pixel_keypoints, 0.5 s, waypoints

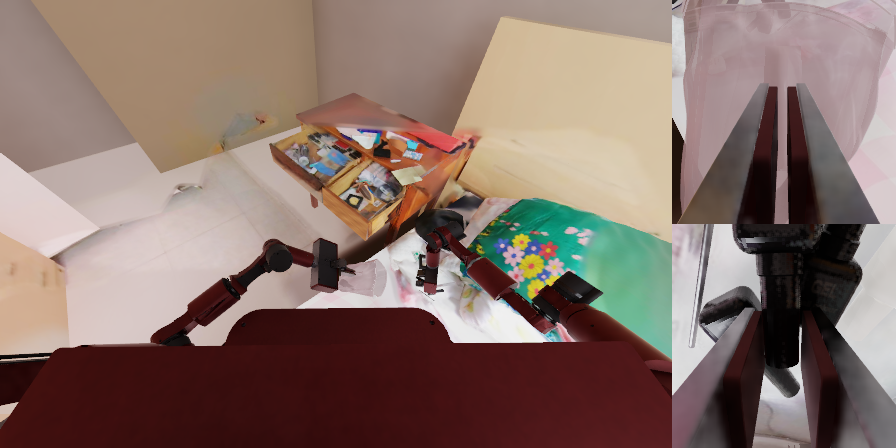R 398 251 953, 26 68 69, 35 -73 59, 14. L 51 169 788, 79 34 51, 0 83 -56, 3. Base. Camera 938, 0 -63 -78

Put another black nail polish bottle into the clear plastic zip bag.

R600555450599584459599577450 L486560500515576504514570496 B500500500
